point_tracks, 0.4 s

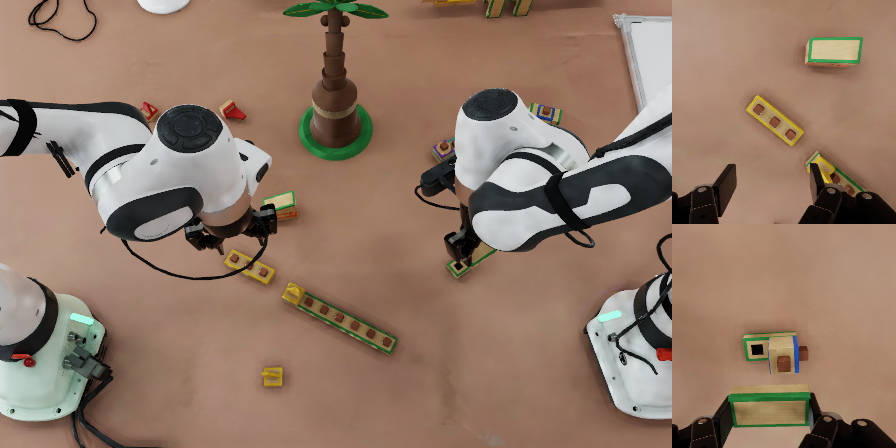R 256 48 1010, 17 58 80, 83 -52 20, 63. L -158 34 952, 3 40 92, 97 -21 7, 65. Camera 1048, -2 -40 -92
0: (483.4, 211.0, 0.914)
1: (462.3, 263.7, 1.002)
2: (499.1, 238.9, 1.019)
10: (226.8, 214.1, 0.842)
11: (266.2, 238.6, 0.955)
12: (216.1, 249.6, 0.949)

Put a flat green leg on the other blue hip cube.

0: (473.9, 210.3, 0.935)
1: (463.1, 256.3, 1.026)
2: (481.5, 243.5, 1.035)
10: (226.6, 214.0, 0.842)
11: (266.1, 238.6, 0.955)
12: (216.1, 249.6, 0.950)
